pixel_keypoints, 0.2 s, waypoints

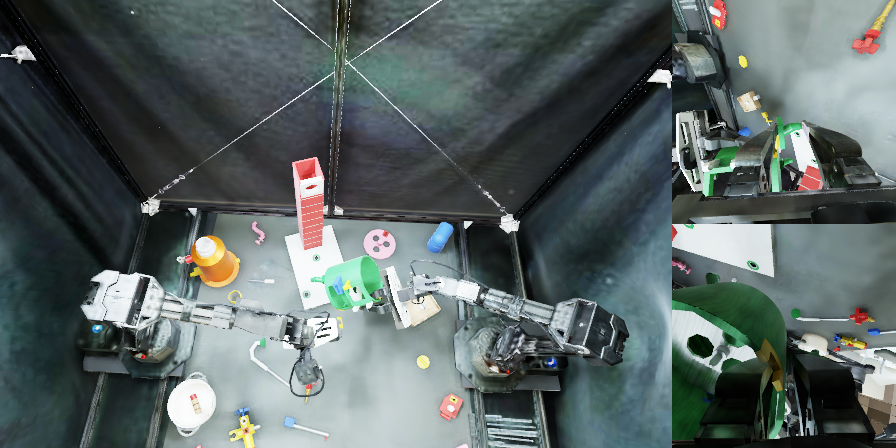R 69 209 1070, -82 30 48, 28 95 -11, 3. L -9 281 1053, 49 32 81, -86 30 41, 35. Camera 1226, 4 -44 -90

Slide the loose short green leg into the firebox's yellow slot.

R568606500525616499528625500 L473655502495664495502662508
